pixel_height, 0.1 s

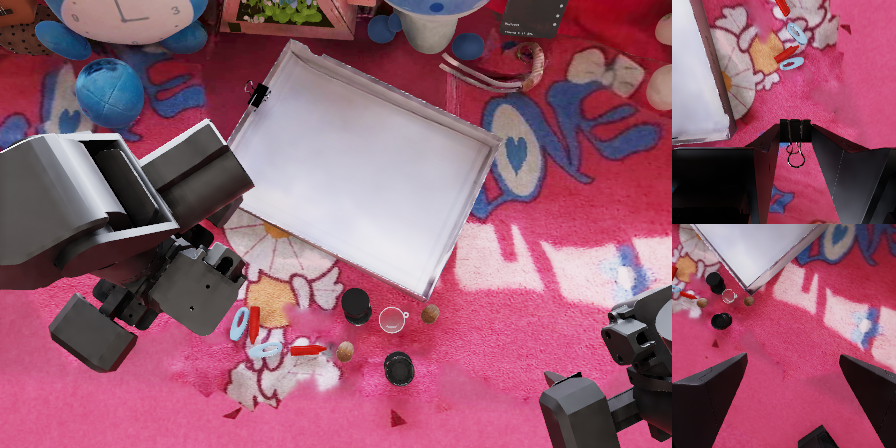R 233 560 15, -24 92 30, 92 11 38, 86. L -156 575 96, 0 100 0, -56 1 -83, 26. Camera 698, 0 97 24, 100 0 0

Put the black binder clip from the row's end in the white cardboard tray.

R597362138500500500500 L176245143500495500496
